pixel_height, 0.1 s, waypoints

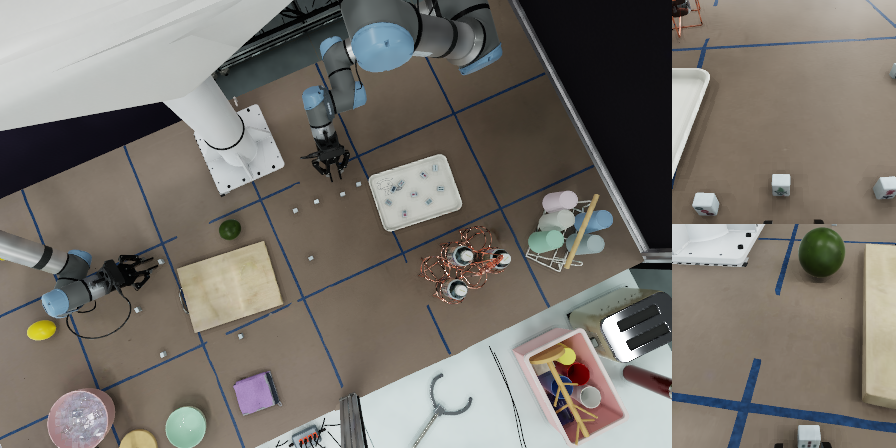R -660 1365 -15, 60 71 37, 53 0 -85, 30. L 0 1338 296, 21 71 -67, -95 0 -30, 30. Camera 1396, 0 100 9, 100 0 0

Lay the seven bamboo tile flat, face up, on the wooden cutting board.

R157263020500501500501 L340182049499502499501
